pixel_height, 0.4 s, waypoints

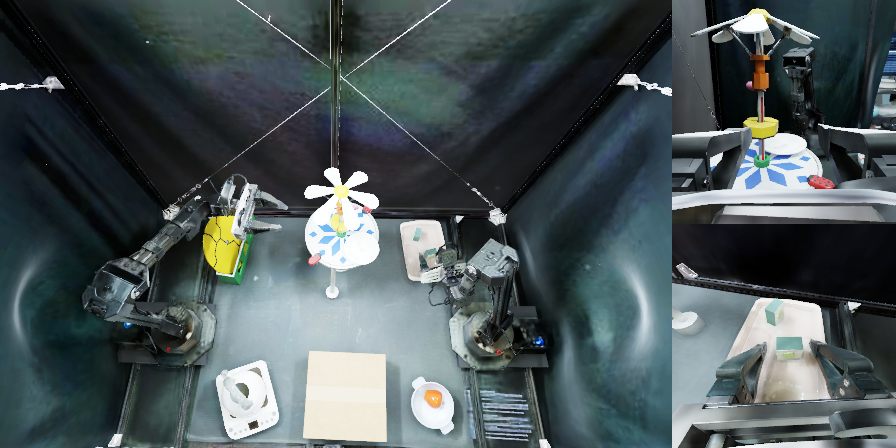R 337 1224 478, -22 40 89, 97 -3 25, 64. L -136 897 450, 98 -8 -19, -19 -1 -98, 54. Camera 1250, 1 90 43, 100 -1 0

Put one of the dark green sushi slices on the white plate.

R432254024499499498460 L281217353500501499501
